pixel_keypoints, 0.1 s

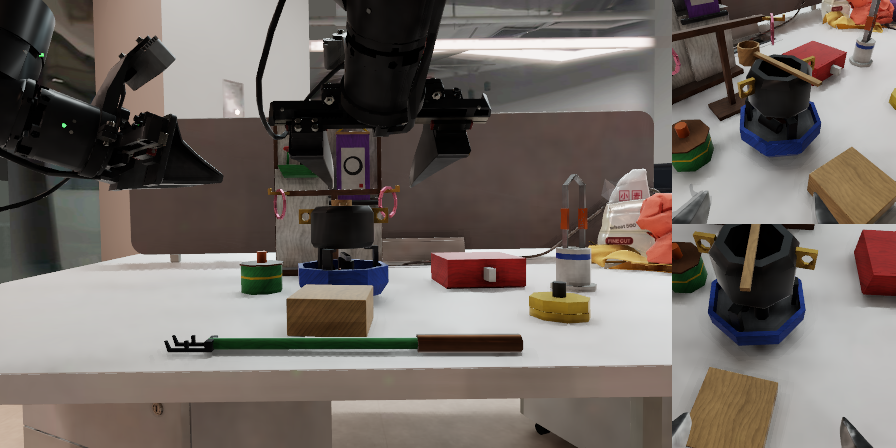R 34 -45 391, -1 55 83, 100 -1 2, 73. L -140 -48 423, 70 22 68, 70 1 -72, 50. Camera 118, -2 -100 -3

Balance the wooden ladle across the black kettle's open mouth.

R568254451491429466609427465 L227363500380425496346433504
